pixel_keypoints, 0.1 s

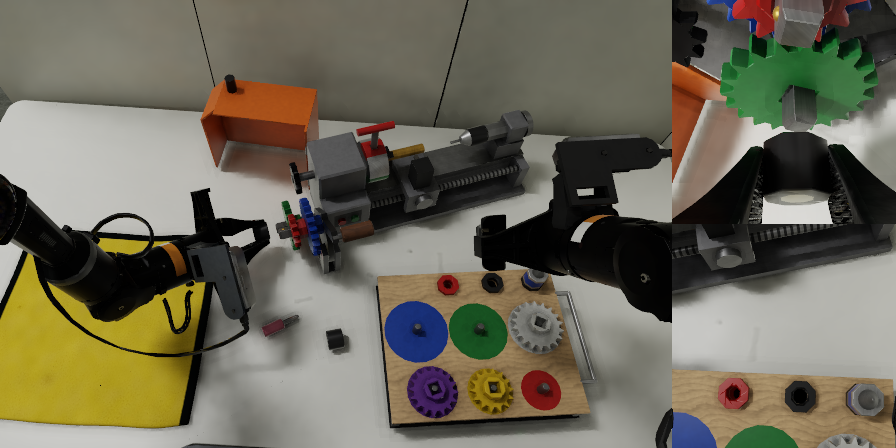R 210 9 570, -10 -8 99, 99 -6 10, 92. L -114 14 743, 69 -28 67, 22 96 18, 24. Camera 708, 0 -51 -86

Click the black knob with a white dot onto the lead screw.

R751533500637519500736508501 L355556505428523502424503507
